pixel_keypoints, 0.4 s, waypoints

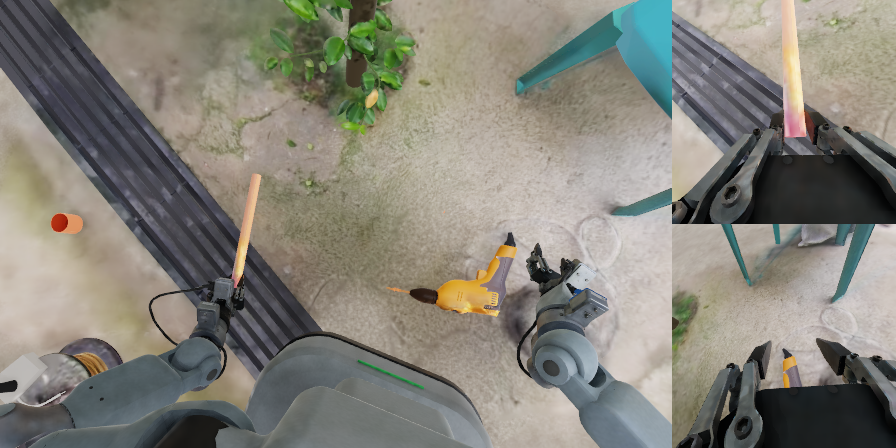R 482 66 900, 33 -54 77, 86 51 -1, 65. L -267 142 1082, 7 -48 87, 99 15 1, 25. Camera 1189, -12 -9 -99

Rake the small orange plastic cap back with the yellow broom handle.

R717597500695528500730559500 L370623505386580505379580504
